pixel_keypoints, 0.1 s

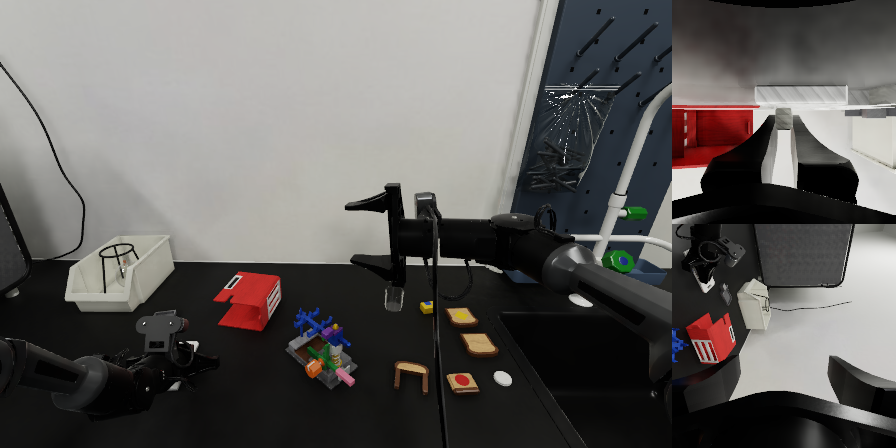R 33 15 514, -92 -2 40, -12 -94 -32, 85. L -313 264 669, -4 4 100, -100 1 -4, 10. Camera 531, 0 -92 -39

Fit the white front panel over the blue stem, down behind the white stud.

R597518500524560502517465498 L321725500346688500355688499
